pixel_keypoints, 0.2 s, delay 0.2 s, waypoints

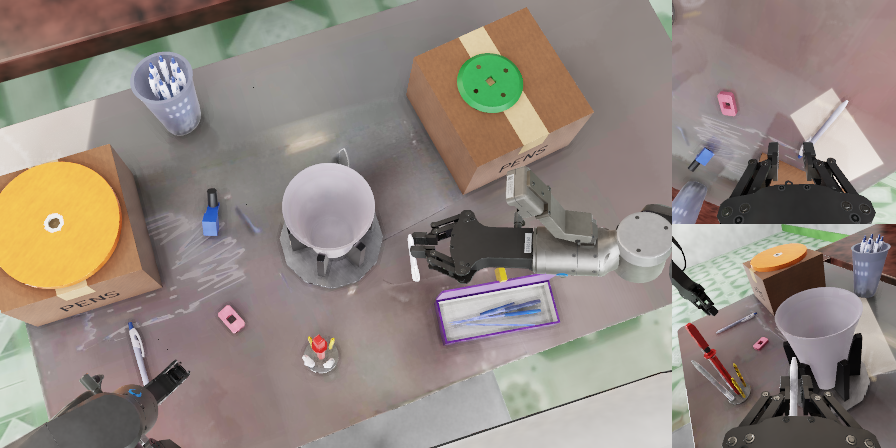R 103 26 913, -96 -2 29, 16 -86 48, 10. L -211 201 929, 4 0 100, -73 69 3, 23. Camera 1045, 0 -28 -96

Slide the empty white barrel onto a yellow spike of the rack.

R658583487558593470558569464 L297781519306759516337728518
